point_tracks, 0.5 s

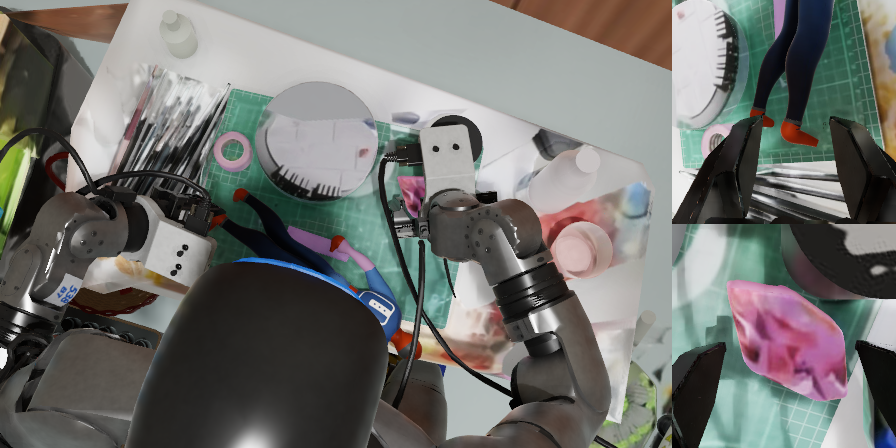R 110 -22 934, -4 -17 98, 99 -10 3, 73. L -134 6 887, 60 3 80, -36 90 24, 38. Camera 942, 0 -17 -99
0: (454.2, 222.7, 0.816)
1: (393.3, 208.2, 0.933)
2: (475.8, 200.1, 0.935)
10: (118.3, 226.6, 0.791)
11: (201.2, 253.9, 0.894)
12: (219.0, 204.5, 0.880)

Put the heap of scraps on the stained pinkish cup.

0: (452.2, 222.1, 0.823)
1: (408.0, 206.5, 0.940)
2: (459.6, 201.5, 0.941)
10: (118.4, 226.8, 0.791)
11: (201.3, 254.0, 0.894)
12: (219.0, 204.8, 0.880)
